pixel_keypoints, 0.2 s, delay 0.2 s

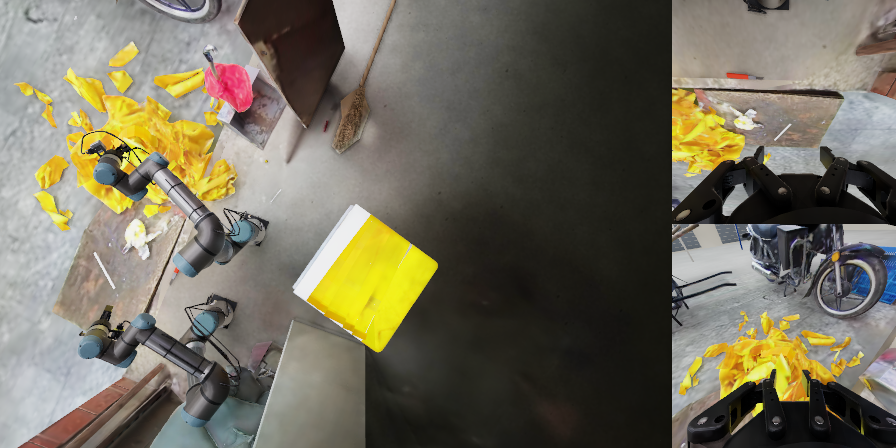R -989 -340 1492, -36 -50 79, 87 -49 8, 44. L -1034 422 1480, -44 -10 89, -33 94 -5, 88. Camera 2109, 0 -4 -100

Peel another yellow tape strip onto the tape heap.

R310399461309388467326382467
